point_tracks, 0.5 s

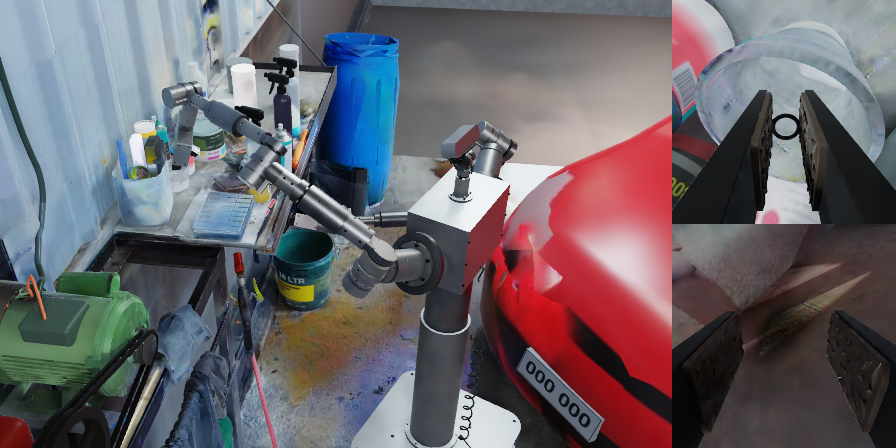R -236 -34 2234, -88 -19 -44, 44 6 -90, 44. L -480 -172 2015, -33 64 70, 10 76 -65, 13. Base. Camera 1062, 0 -83 -56
0: (297.7, 220.5, 2.287)
1: (262.0, 213.3, 2.263)
2: (268.5, 214.1, 2.206)
10: (183.4, 137.9, 1.932)
11: (176.2, 170.7, 2.005)
12: (176.8, 163.1, 2.026)
base: (0.000, 0.000, 0.000)

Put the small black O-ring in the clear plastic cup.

0: (297.7, 220.5, 2.287)
1: (262.0, 213.2, 2.263)
2: (268.5, 214.1, 2.205)
10: (182.7, 142.8, 1.945)
11: (175.4, 177.1, 2.012)
12: (176.4, 166.1, 2.043)
